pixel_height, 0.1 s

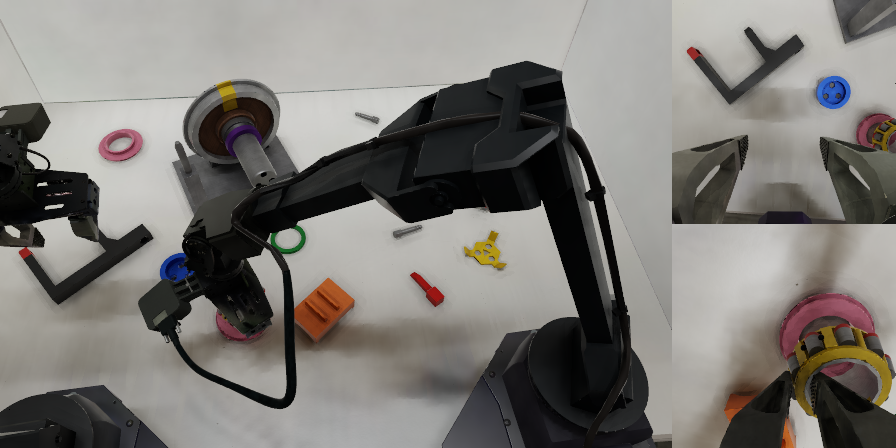R -136 642 289, 2 100 -1, -53 2 85, 11. L -349 512 330, -3 99 15, 99 1 13, 62. Camera 715, -1 83 56, 100 1 0

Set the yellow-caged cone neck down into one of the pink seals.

R245315065500500499489 L065237203500500500501
